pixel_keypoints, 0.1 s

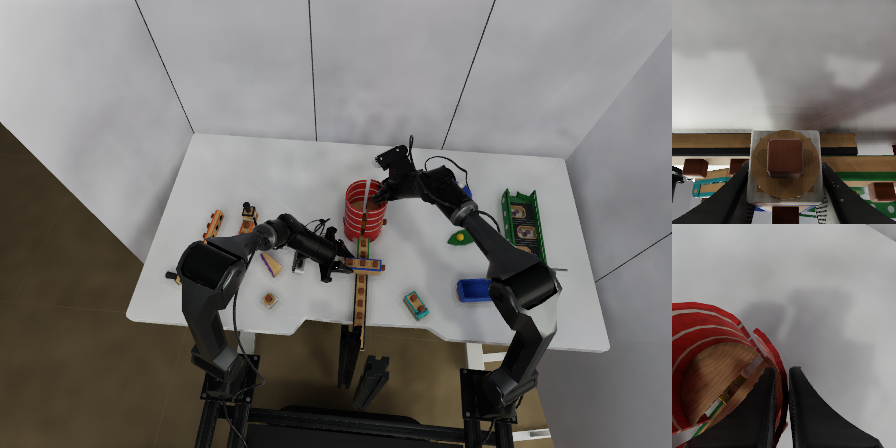R 119 -92 999, -36 -5 93, 83 -47 30, 6. L 31 103 1036, 69 41 59, 9 -87 49, 31. Camera 993, 1 -49 -87

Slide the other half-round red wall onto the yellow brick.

R573441498540449496555437501 L478534500513554493511565507
